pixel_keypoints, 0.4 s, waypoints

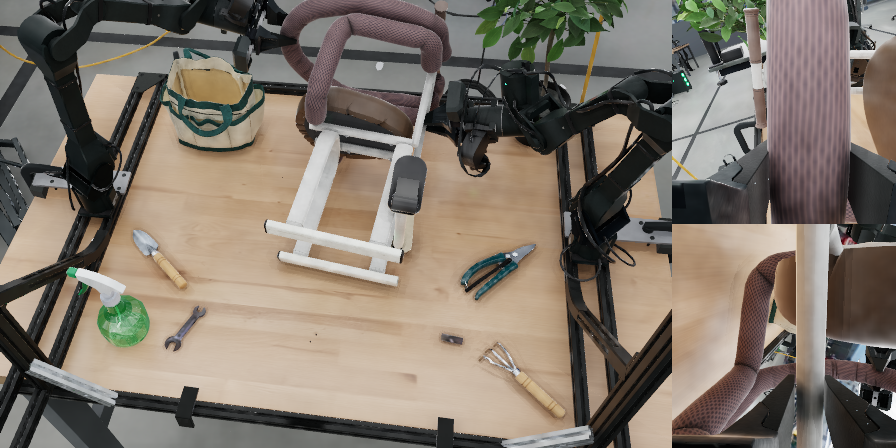R 162 -187 1264, -93 -2 36, -33 -38 -87, 14. L -79 -355 1273, 96 26 -1, -25 91 -34, 31. Camera 1055, -3 -60 -80

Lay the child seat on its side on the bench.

R653349524589359516587350527 L402194527460224531462212524
